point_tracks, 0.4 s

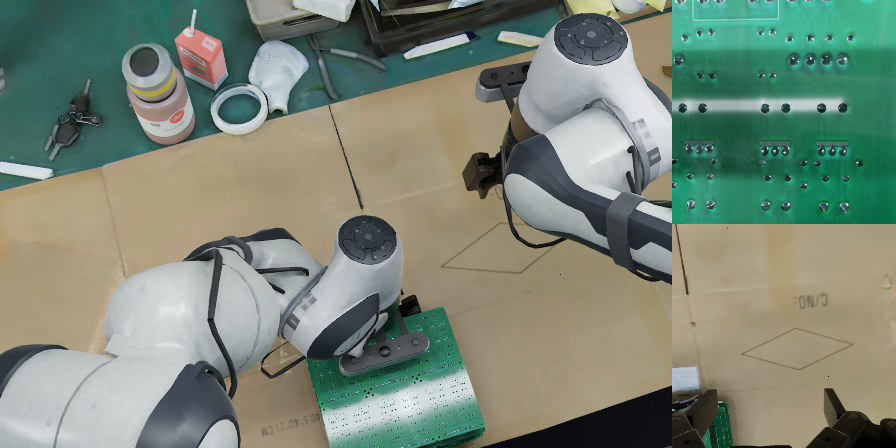R 240 -51 1129, 0 36 93, 98 -20 7, 88. L 54 178 1279, 4 46 89, -96 26 -10, 88. Camera 1266, 0 -36 -93
0: (533.3, 146.7, 1.017)
1: (475.4, 194.1, 1.125)
2: (552.2, 178.7, 1.133)
10: (371.4, 311.4, 1.173)
11: (337.5, 350.4, 1.274)
12: (404.9, 330.8, 1.284)

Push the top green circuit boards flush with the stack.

0: (533.3, 147.0, 1.018)
1: (475.5, 194.4, 1.126)
2: (552.3, 179.0, 1.134)
10: (371.2, 302.3, 1.161)
11: (334.7, 336.6, 1.265)
12: (402.3, 317.0, 1.277)
